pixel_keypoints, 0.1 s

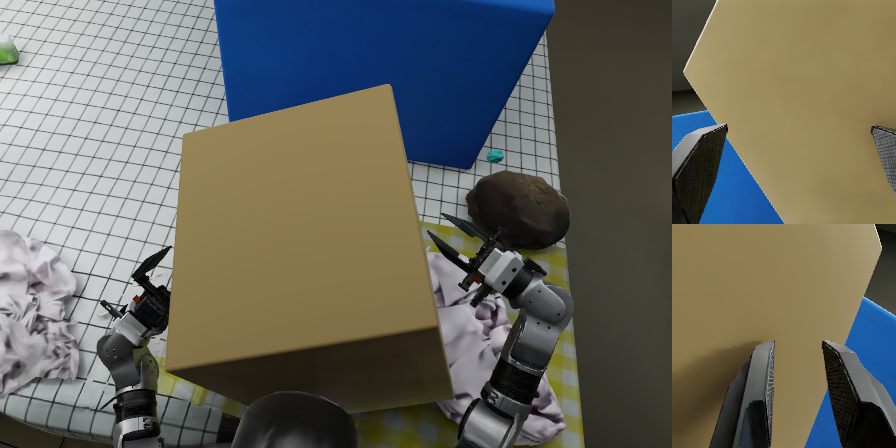R 143 6 698, -79 -61 11, 60 -80 -10, 26. L -219 72 755, 68 -69 -24, 72 69 8, 82. Camera 959, 9 -51 -86

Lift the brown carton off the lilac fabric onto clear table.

R675587500593524499612488500 L309649499372591497341551501
